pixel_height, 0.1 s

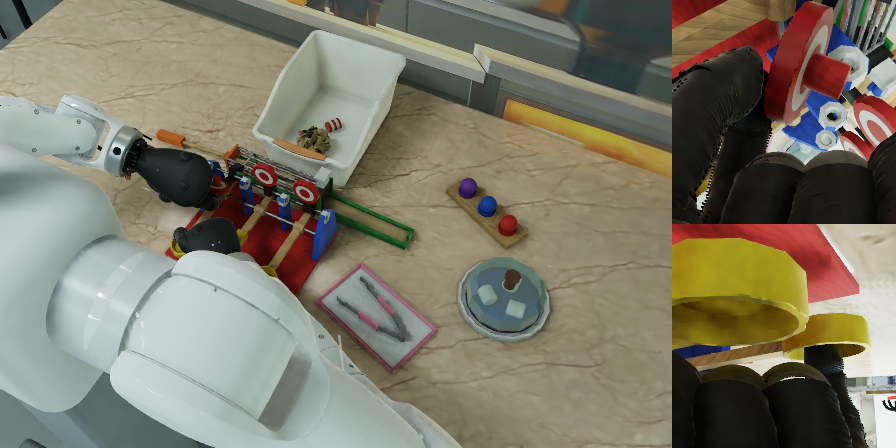R -237 921 583, -56 82 13, 4 18 -98, 53, tips -39 -111 199, -30 -176 194, -18 -125 116, -7 -127 104, 11 -118 94. L -215 890 680, 30 95 -5, 94 -31 -13, 0, tips 7 154 191, -1 151 182, -20 130 109, -8 128 98, 9 125 91. Camera 964, 0 81 59, 100 0 0

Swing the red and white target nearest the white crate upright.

R193265042499500500502t501500500i501501500 L212193098501500499500t500500500i500500500
